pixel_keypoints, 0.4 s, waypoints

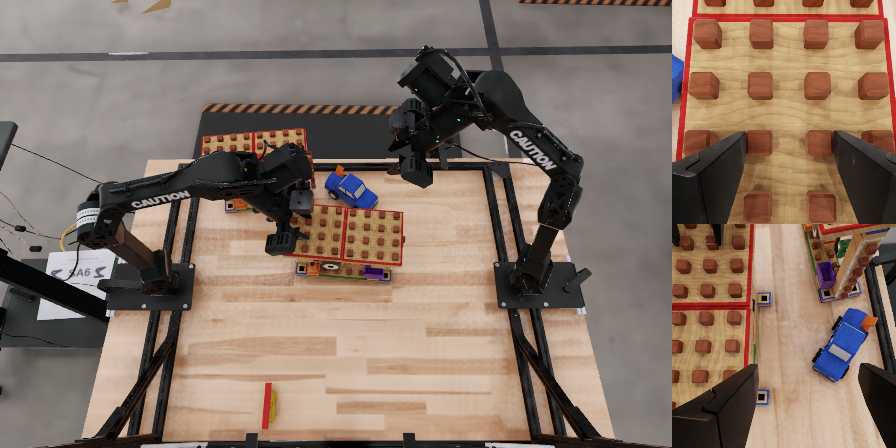R 117 -132 822, -54 33 78, 8 -90 43, 53. L -66 5 870, 52 41 75, -10 90 -42, 45. Camera 1050, -1 -42 -91

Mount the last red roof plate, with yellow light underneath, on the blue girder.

R600359500557424502557384498 L435467506469521509471489503
